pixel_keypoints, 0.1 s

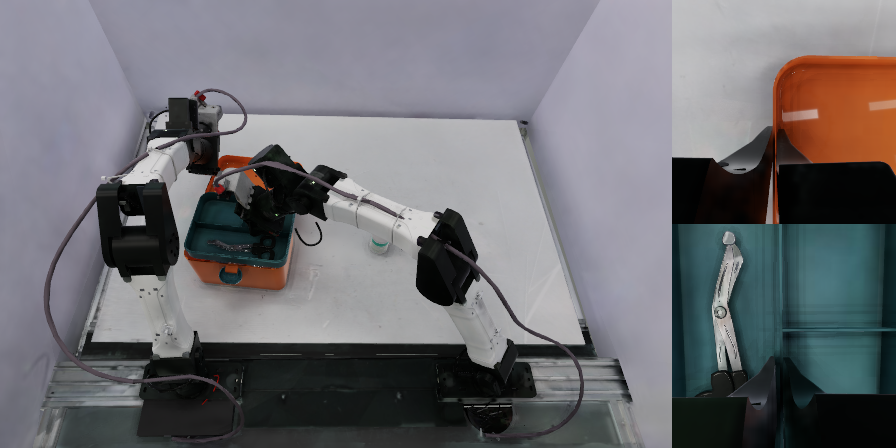R -179 11 908, -74 29 60, 11 -84 53, 2. L -301 -136 1054, 8 -8 99, 100 6 -8, 2. Camera 940, 3 -52 -85

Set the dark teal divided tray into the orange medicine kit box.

R452488519415518519416509515 L359415500381419500376418500
